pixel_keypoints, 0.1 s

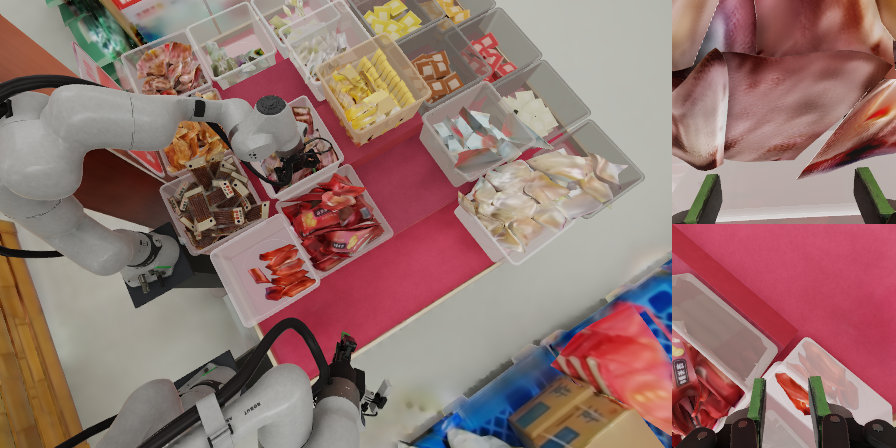R 19 314 765, 8 -25 96, -37 89 26, 33. L -118 -159 1003, 11 37 92, 87 -48 9, 91. Camera 1072, -2 -21 -98

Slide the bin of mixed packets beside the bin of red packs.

R504727500510666501504685499 L461406503484424501455450500
